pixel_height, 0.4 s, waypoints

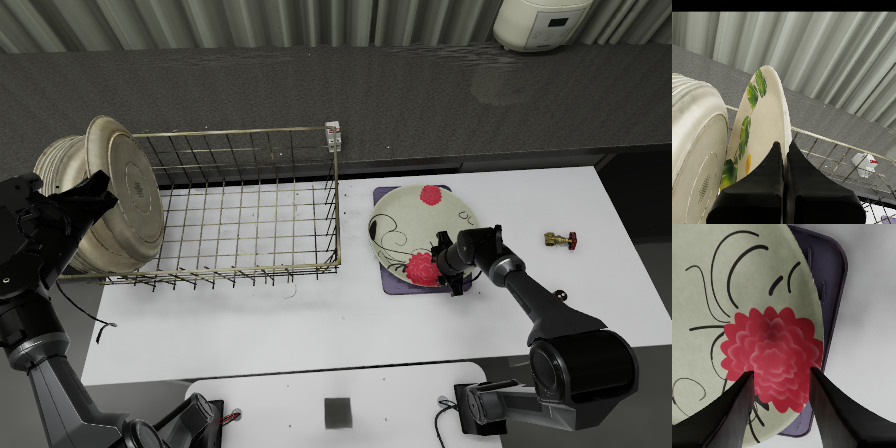R 245 796 297, -5 99 15, 14 15 -98, 39. L -403 485 342, 3 24 97, 93 -36 6, 3. Camera 865, 0 88 47, 100 0 0

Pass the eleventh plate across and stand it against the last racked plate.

R443279052490499493501 L105182370499505491497
